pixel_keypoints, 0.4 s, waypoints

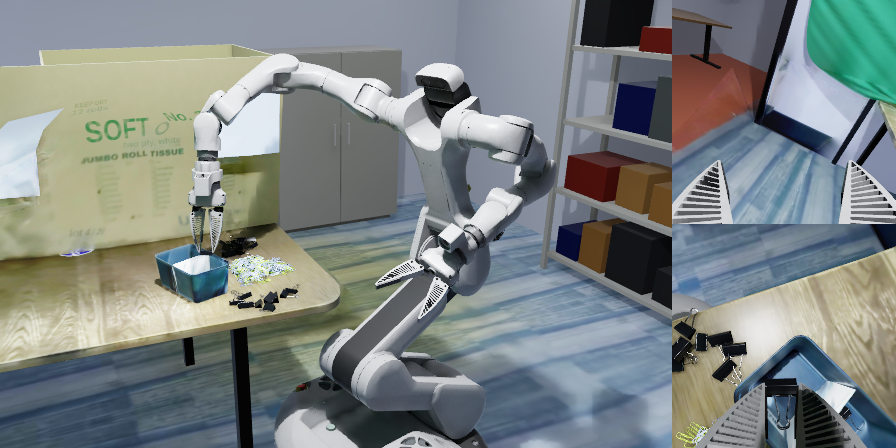R -361 64 1775, -3 100 9, -100 -3 -4, 29. L 144 175 1445, -73 55 -41, -68 -51 52, 119. Base. Camera 816, 0 -94 -34

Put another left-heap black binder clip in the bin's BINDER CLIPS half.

R346466515354527523344530514 L598569500 B500500500
